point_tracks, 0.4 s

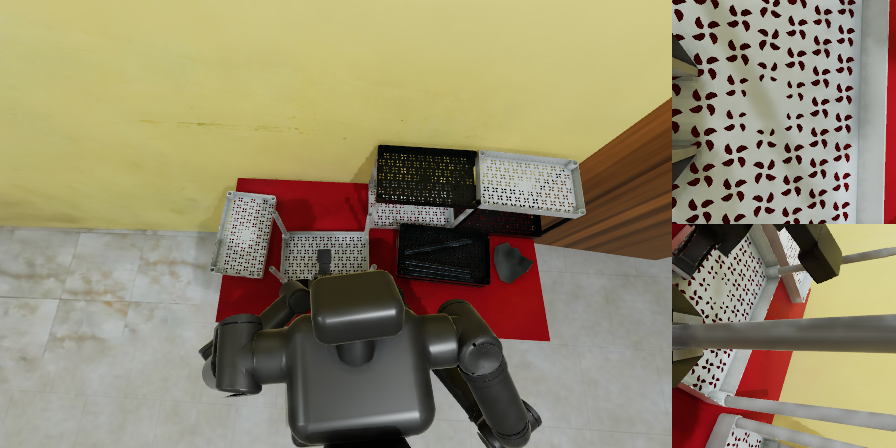R 117 178 1167, -54 -61 59, 82 -55 18, 17. L -34 196 1275, 1 -7 100, 100 -2 -1, 52. Camera 1290, -1 -31 -95
0: (392.7, 302.7, 1.097)
1: (365.9, 279.7, 1.164)
2: (374.7, 273.4, 1.171)
10: (325.4, 284.8, 1.155)
11: (336.5, 276.6, 1.274)
12: (317.1, 276.8, 1.275)

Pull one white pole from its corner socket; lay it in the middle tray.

0: (393.2, 301.3, 1.079)
1: (368.0, 276.0, 1.144)
2: (372.7, 272.6, 1.148)
10: (324.9, 285.1, 1.158)
11: (335.7, 277.2, 1.277)
12: (316.8, 277.4, 1.278)
